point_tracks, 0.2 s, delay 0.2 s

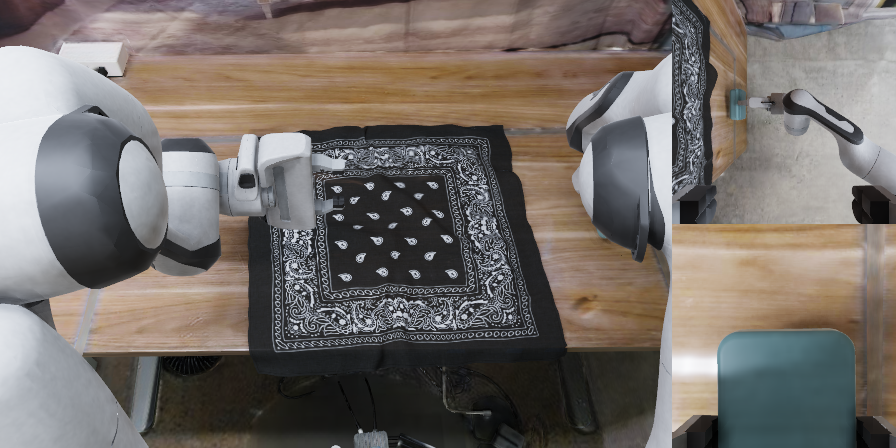R 523 -49 994, 0 53 85, 100 -2 1, 75. L 2 -58 811, 100 -2 1, 0 -53 -85, 77. Camera 881, 0 -53 -85
0: (650.3, 155.9, 0.892)
1: (592.8, 197.9, 0.993)
2: (643.6, 196.8, 0.994)
10: (257.8, 187.1, 0.810)
11: (337.2, 165.9, 0.770)
12: (337.3, 203.9, 0.851)

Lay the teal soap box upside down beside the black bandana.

0: (650.1, 155.3, 0.892)
1: (594.5, 197.5, 0.993)
2: (641.6, 196.4, 0.994)
10: (257.8, 187.3, 0.810)
11: (337.1, 165.5, 0.769)
12: (337.3, 204.1, 0.852)
